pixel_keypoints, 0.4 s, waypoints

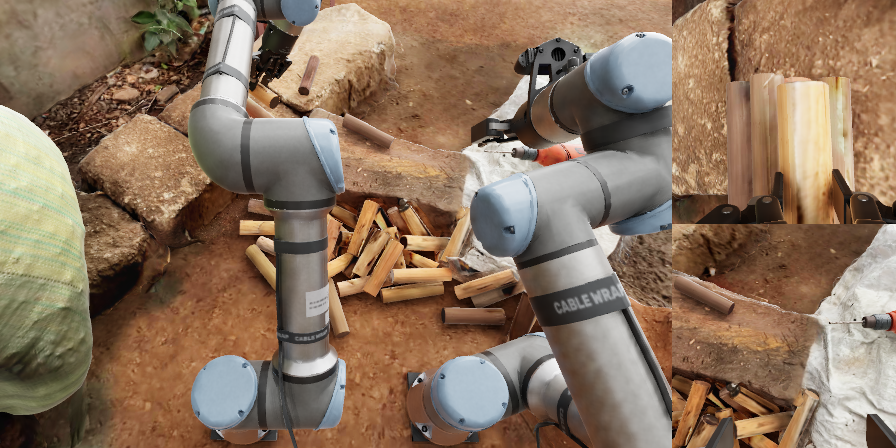R 294 -143 691, 1 1 100, 100 0 -1, 88. L -204 -360 1037, -50 61 61, 61 -25 75, 35. Camera 964, 0 -50 -86

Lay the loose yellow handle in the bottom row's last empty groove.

L435237505420298493414298519
